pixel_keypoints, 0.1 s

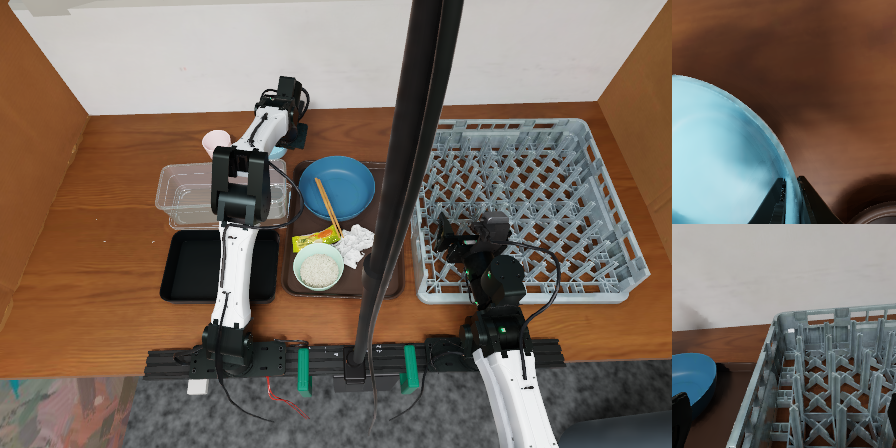R 266 -13 826, -10 -83 54, 99 -2 14, 93. L -132 -230 1107, -5 4 100, 98 20 4, 5. Camera 914, -1 -50 -87

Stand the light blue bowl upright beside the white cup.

R644568500602492500652490500 L448371523453391520447389520
